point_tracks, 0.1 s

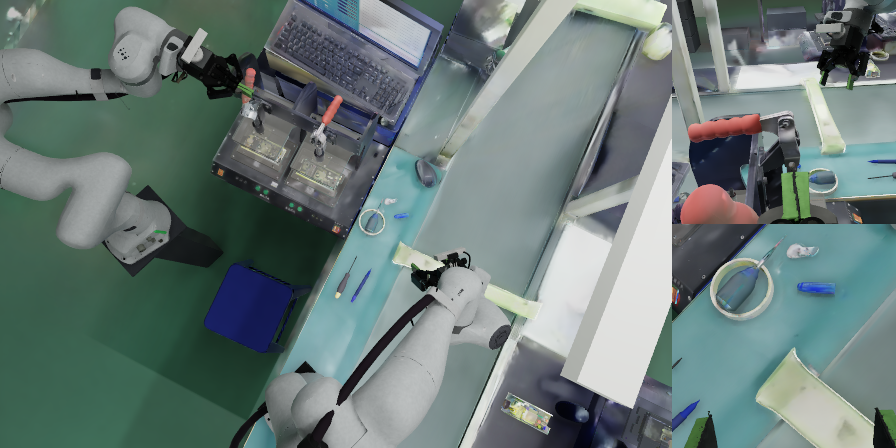R 263 107 1271, -31 -43 85, 94 -29 19, 85. L -220 -331 1096, 86 50 7, -49 86 -14, 0. Camera 1441, 0 -16 -99
0: (448.5, 283.5, 1.169)
1: (410.3, 266.4, 1.260)
2: (442.9, 255.3, 1.281)
10: (205.6, 66.7, 1.088)
11: (246.0, 95.1, 1.095)
12: (250.1, 88.5, 1.097)

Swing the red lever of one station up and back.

0: (439.3, 256.7, 1.217)
1: (397.7, 245.4, 1.290)
2: (424.5, 224.9, 1.312)
10: (215.0, 50.2, 1.101)
11: (256.2, 77.1, 1.111)
12: (259.9, 70.5, 1.114)
